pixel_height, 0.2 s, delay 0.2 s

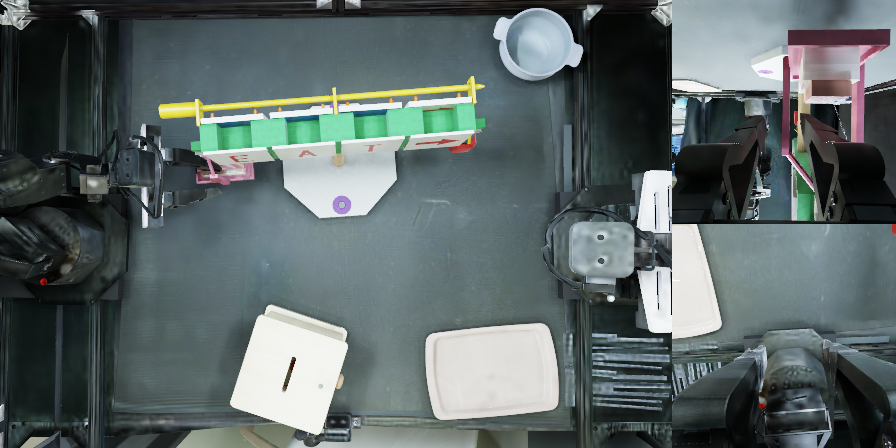R 286 554 -8, -23 97 0, 1 0 100, 37. L -204 754 100, 91 42 2, -3 2 100, 27. Camera 862, -1 100 4, 100 1 0

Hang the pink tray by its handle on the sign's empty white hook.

R593250308500500500501 L189182124500502500501
